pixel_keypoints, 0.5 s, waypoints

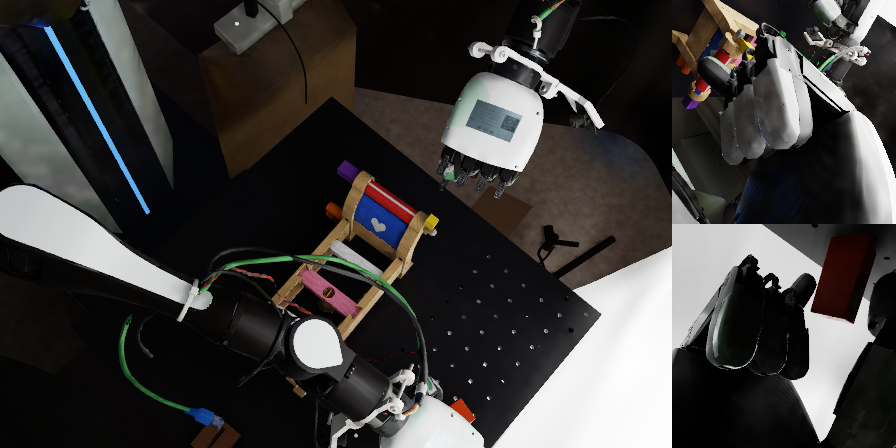R 137 238 851, 63 -14 76, -58 -75 34, 47, tips 37 108 72, 39 37 77, 24 75 5, 40 72 -8, 55 70 -19. L 152 -83 850, -33 16 93, -38 88 -28, 33, tips 17 -102 82, 18 -43 83, 14 -73 18, 31 -73 7, 48 -74 -3. Camera 913, 0 -41 -91

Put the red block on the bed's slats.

R560847504621801513610780495t501490499i500509498m500500499l500500500 L683354500619428499634366501t500500500i500499500m500500500r500500500
